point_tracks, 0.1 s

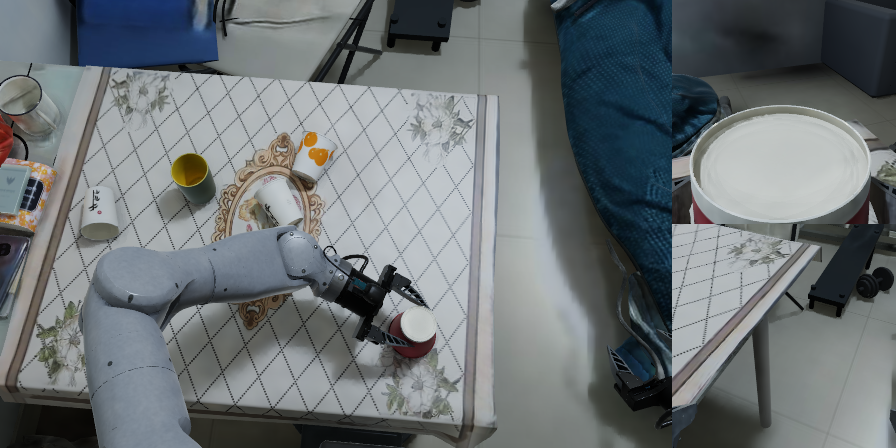R 459 182 877, -23 -56 79, 96 -27 8, 81. L 140 180 1013, 87 48 14, -42 86 -30, 70. Camera 1095, 0 -34 -94
0: (693.4, 407.7, 0.782)
1: (606.3, 353.0, 0.873)
2: (667.1, 333.8, 0.881)
10: (357.0, 294.7, 0.995)
11: (405.9, 349.5, 0.999)
12: (425.3, 303.1, 1.026)

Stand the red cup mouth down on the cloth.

10: (357.2, 294.9, 0.996)
11: (404.6, 353.1, 0.998)
12: (426.6, 300.2, 1.029)
